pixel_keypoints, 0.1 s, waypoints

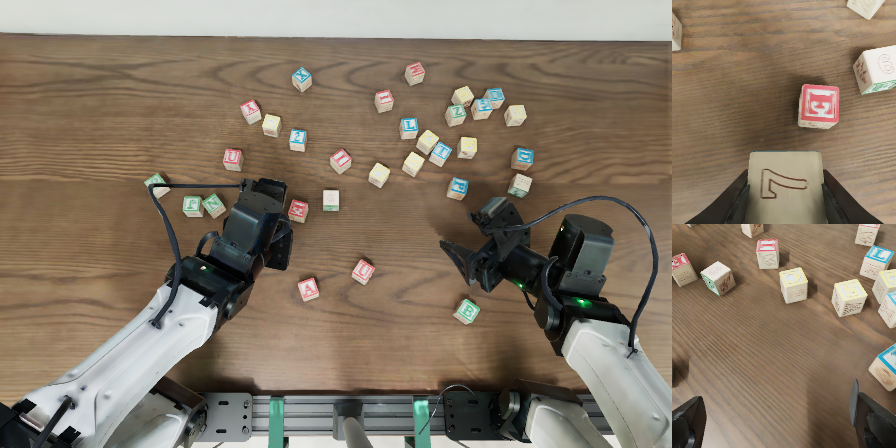R 202 14 709, -60 -42 68, 74 -61 28, 68. L -108 1 731, 11 -33 94, 98 19 -5, 30. Camera 787, 2 -32 -95

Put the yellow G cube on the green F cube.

R719542486628525477661462478 L457571514476506499456505496
